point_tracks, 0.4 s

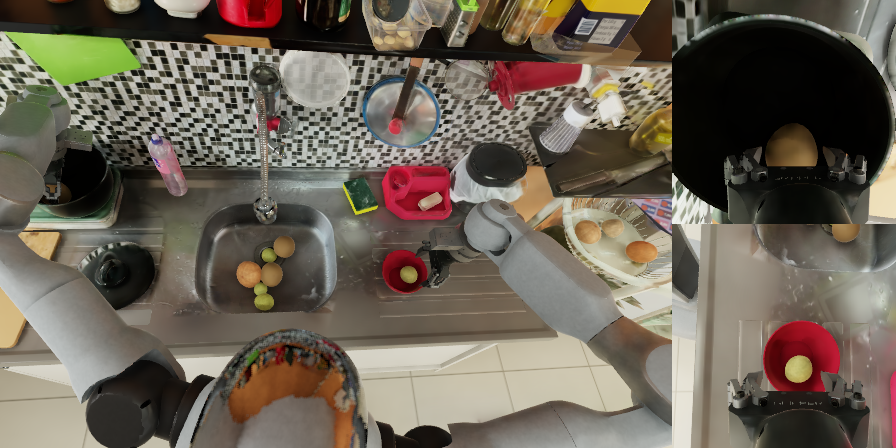R 214 122 990, -29 39 87, -6 -92 39, 74. L -750 -83 1028, -43 51 74, 24 86 -46, 78. Camera 1113, 11 -49 -87
0: (443.5, 256.3, 0.885)
1: (421.2, 288.7, 0.972)
2: (416.1, 253.8, 1.008)
10: (51.7, 165.0, 0.939)
11: (55.4, 208.3, 1.006)
12: (58.9, 178.4, 1.050)

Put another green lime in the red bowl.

0: (414.8, 257.5, 0.895)
1: (399.3, 290.1, 0.983)
2: (387.0, 256.1, 1.014)
10: (44.8, 154.0, 0.905)
11: (48.8, 199.7, 0.971)
12: (52.8, 169.0, 1.017)
